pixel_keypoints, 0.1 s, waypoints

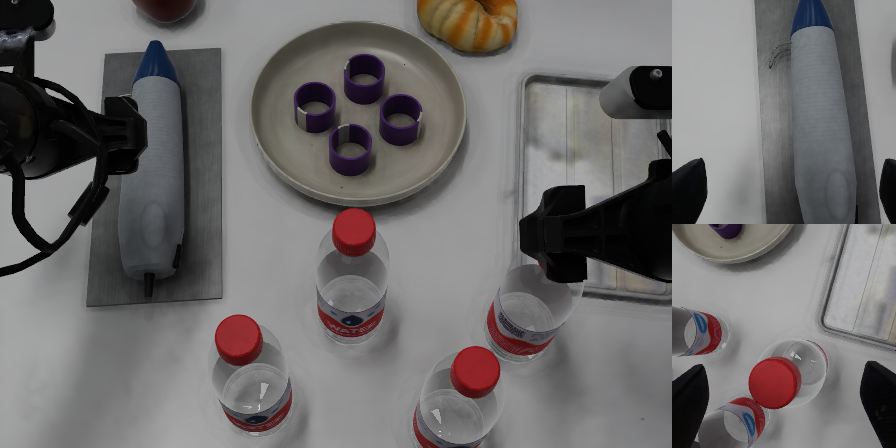R 168 4 544, -28 2 96, 96 -3 28, 80. L -207 -63 647, 6 -1 100, 100 -3 -6, 88. Camera 688, 0 -45 -89

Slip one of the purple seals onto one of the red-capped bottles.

R767386598613427586728418574 L247310563351339559225349545
